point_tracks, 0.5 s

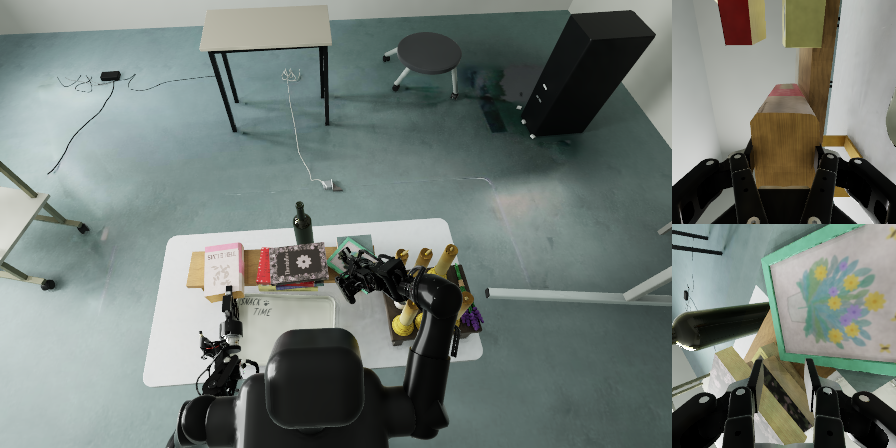R 28 129 1284, -37 -8 93, 47 85 26, 37. L -364 234 1309, -14 -84 52, 0 53 85, 58. Camera 1383, 0 -53 -85
0: (359.0, 268.5, 1.173)
1: (340.2, 254.9, 1.277)
2: (348.0, 268.7, 1.292)
10: (231.3, 325.2, 1.246)
11: (234.0, 295.4, 1.342)
12: (228.7, 287.0, 1.276)

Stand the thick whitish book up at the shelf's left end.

0: (351.4, 267.4, 1.188)
1: (332.9, 255.1, 1.290)
2: (338.2, 265.3, 1.303)
10: (231.2, 325.1, 1.246)
11: (233.8, 295.2, 1.340)
12: (228.8, 287.2, 1.277)
